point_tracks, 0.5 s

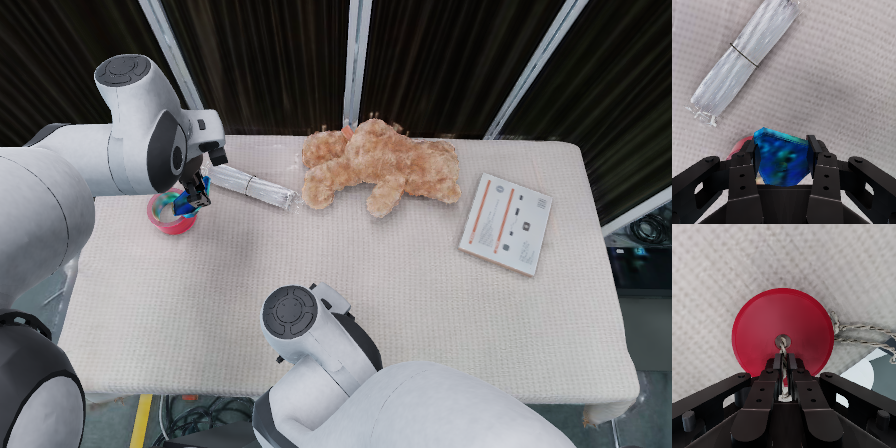R -51 244 809, 2 42 91, 76 59 -28, 5. L -268 -67 835, 1 40 92, 33 87 -38, 39. Camera 911, 1 -38 -93
0: (304.1, 340.1, 0.700)
1: (304.6, 346.4, 0.813)
2: (314.2, 355.1, 0.805)
10: (180.0, 157.4, 0.725)
11: (204.1, 202.7, 0.824)
12: (198.0, 177.9, 0.846)

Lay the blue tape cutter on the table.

0: (412.7, 336.9, 0.688)
1: (401.1, 339.9, 0.802)
2: (402.0, 351.0, 0.795)
10: (273.6, 204.2, 0.726)
11: (282.9, 234.3, 0.833)
12: (280.2, 225.4, 0.841)
